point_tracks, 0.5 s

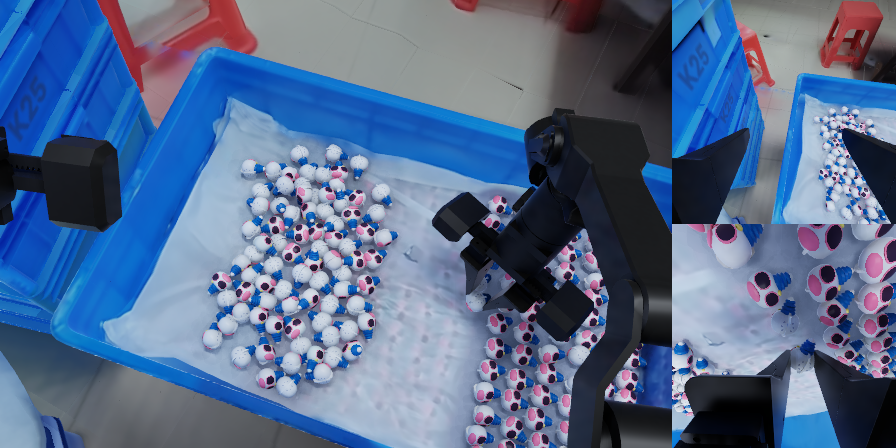R 172 86 655, -27 60 75, 67 67 -30, 19. L -238 -66 452, 12 -42 90, 99 14 -7, 86. Camera 670, 0 -40 -92
0: (533.9, 236.9, 0.565)
1: (467.7, 284.3, 0.661)
2: (492.3, 307.6, 0.650)
10: (-67.6, 198.8, 0.344)
11: (108.2, 152.3, 0.448)
12: (-14.5, 135.8, 0.456)

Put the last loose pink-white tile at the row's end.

0: (530.4, 240.9, 0.574)
1: (466.6, 287.9, 0.670)
2: (488.1, 308.4, 0.659)
10: (-67.5, 199.1, 0.344)
11: (108.3, 152.5, 0.449)
12: (-14.3, 136.0, 0.456)
